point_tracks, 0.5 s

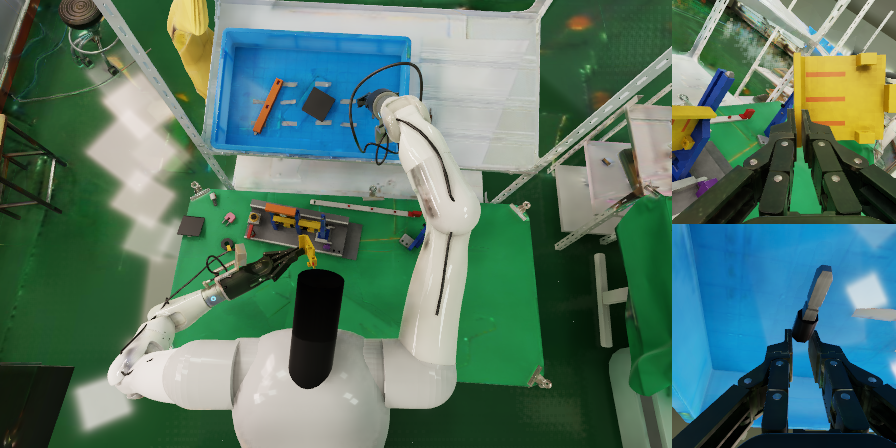R 109 -375 1172, -6 -40 91, -99 16 0, 13. L -105 78 1159, 89 -45 8, 34 53 -78, 5. Camera 1347, 1 -30 -95
0: (379.9, 100.8, 1.063)
1: (378.8, 94.9, 1.172)
2: (367.6, 96.7, 1.172)
10: (262.4, 270.1, 1.149)
11: (301.0, 253.5, 1.149)
12: (298.7, 248.5, 1.169)

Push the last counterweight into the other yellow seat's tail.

0: (380.3, 96.6, 1.041)
1: (376.8, 91.0, 1.151)
2: (369.9, 92.1, 1.151)
10: (262.4, 270.1, 1.149)
11: (300.8, 253.0, 1.151)
12: (298.9, 248.9, 1.167)
